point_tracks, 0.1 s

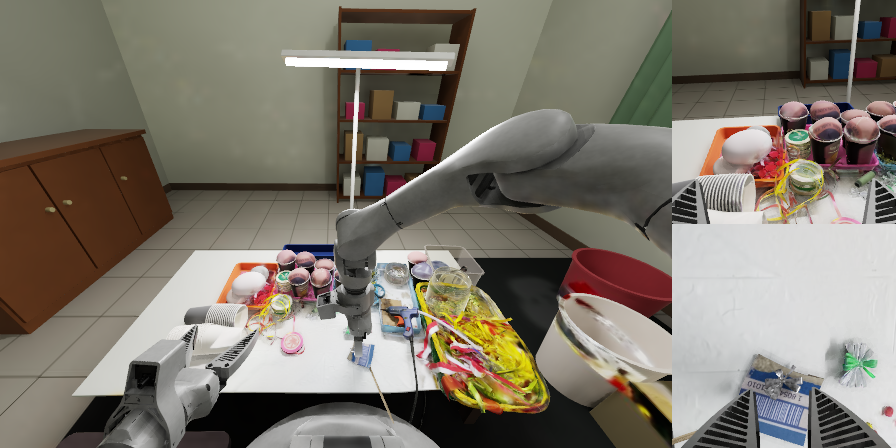R 63 347 662, 8 85 52, 0 -53 85, 39. L -234 230 488, 2 -16 99, 100 5 -1, 119. Base. Camera 673, 1 -86 -50
0: (356.5, 318.5, 0.599)
1: (358.8, 355.5, 0.636)
2: (357.0, 335.4, 0.687)
10: (188.5, 379.7, 0.370)
11: (258.0, 334.7, 0.488)
12: (192.6, 331.1, 0.489)
base: (0.000, 0.000, 0.000)

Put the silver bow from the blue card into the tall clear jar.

0: (356.7, 319.4, 0.599)
1: (359.0, 356.7, 0.636)
2: (357.2, 335.9, 0.688)
10: (188.5, 379.6, 0.370)
11: (258.0, 334.7, 0.488)
12: (192.6, 331.1, 0.489)
